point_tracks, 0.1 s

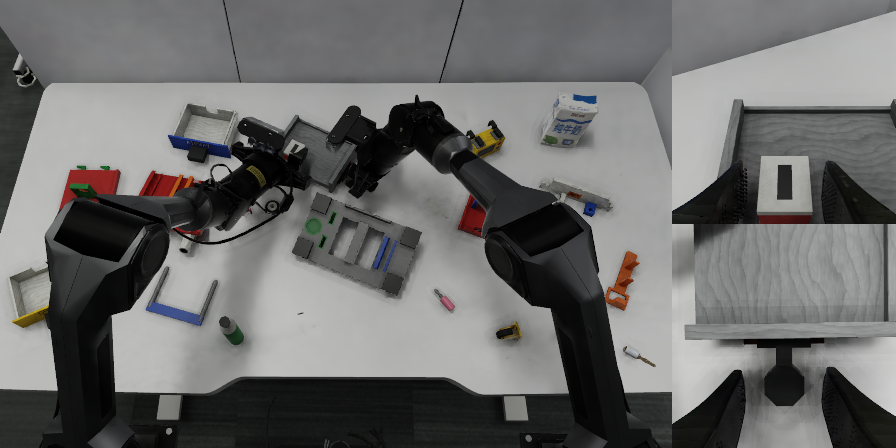R 40 -90 942, -34 24 91, 47 -79 39, 41. L -79 -132 934, 43 -48 77, 87 44 -21, 39. Camera 840, 0 -43 -90
0: (386.9, 149.0, 0.833)
1: (350.4, 186.9, 0.930)
2: (365.9, 161.1, 0.954)
10: (254.8, 177.2, 0.842)
11: (305.9, 156.3, 0.928)
12: (277.5, 142.6, 0.940)

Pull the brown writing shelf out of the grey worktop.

0: (384.6, 150.8, 0.841)
1: (348.6, 187.9, 0.938)
2: (364.0, 162.6, 0.962)
10: (257.8, 175.1, 0.848)
11: (307.4, 155.1, 0.936)
12: (279.3, 141.7, 0.948)
